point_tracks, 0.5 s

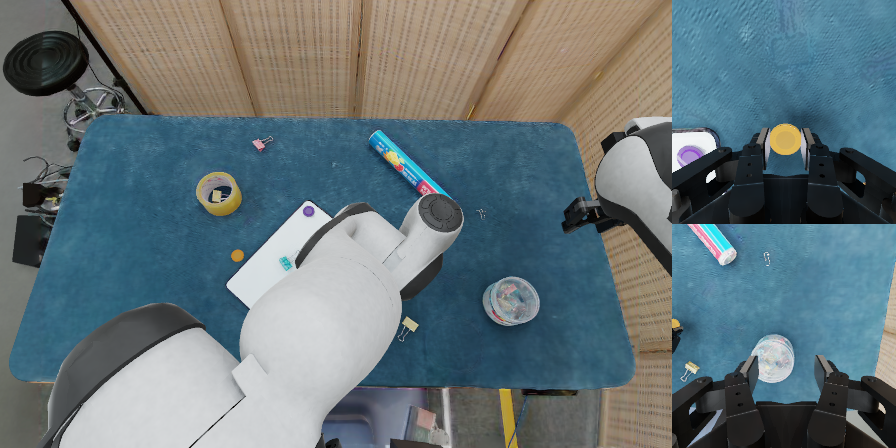R 429 2 615, -1 37 93, 100 -2 1, 50. L 153 104 843, -1 37 93, 73 64 -25, 28. Camera 861, 1 -37 -93
0: (643.5, 193.2, 0.504)
1: (567.1, 225.4, 0.615)
2: (607.7, 224.6, 0.616)
10: (412.1, 253.1, 0.731)
11: (409.4, 275.3, 0.837)
12: (393.6, 261.6, 0.849)

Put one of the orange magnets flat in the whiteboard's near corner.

0: (643.4, 193.3, 0.504)
1: (566.9, 225.5, 0.615)
2: (607.7, 224.7, 0.616)
10: (378.8, 269.7, 0.687)
11: (375.4, 286.4, 0.796)
12: (368.7, 280.2, 0.801)
